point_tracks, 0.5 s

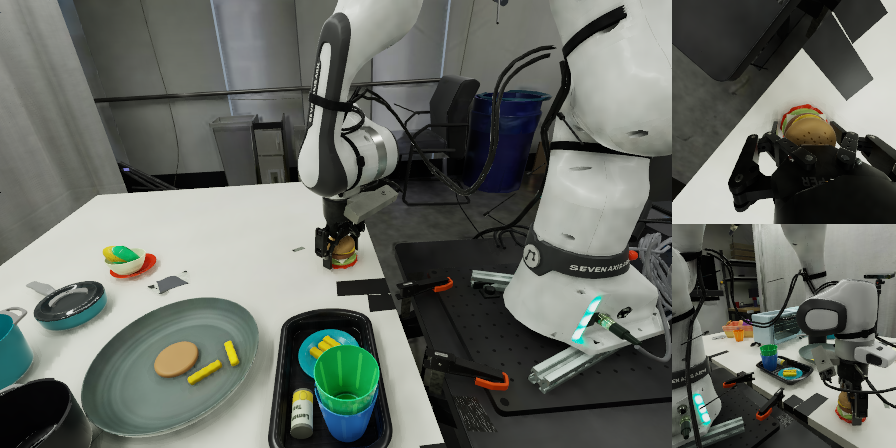R 13 80 775, 3 88 48, -66 38 -65, 88. Camera 449, -4 -88 -48
0: (340.2, 212.6, 0.717)
1: (355.7, 248.4, 0.810)
2: (326.0, 268.7, 0.740)

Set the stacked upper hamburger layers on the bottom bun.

0: (340.2, 211.4, 0.716)
1: (353.7, 248.7, 0.804)
2: (328.2, 266.1, 0.744)
